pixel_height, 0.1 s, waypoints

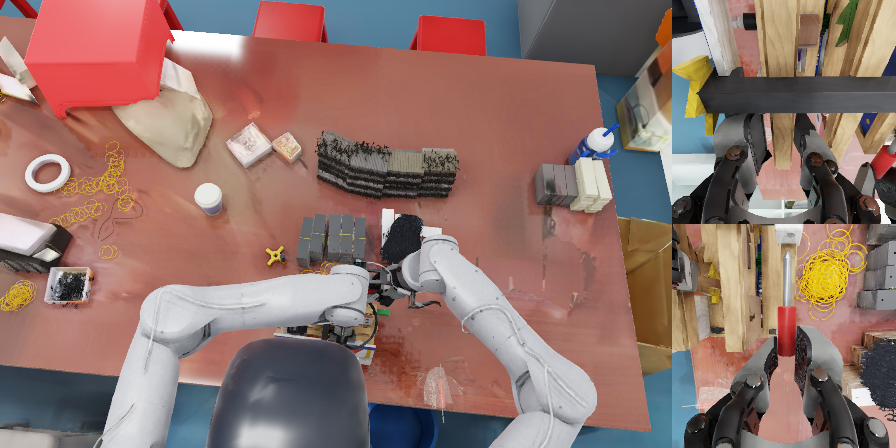R 100 1183 400, -49 87 4, 10 0 100, 14. L 33 1195 315, 0 100 0, 12 0 99, 18. Camera 1396, 1 90 44, 100 -1 0

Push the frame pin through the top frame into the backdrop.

R369292213500500500486 L344329202500500500482
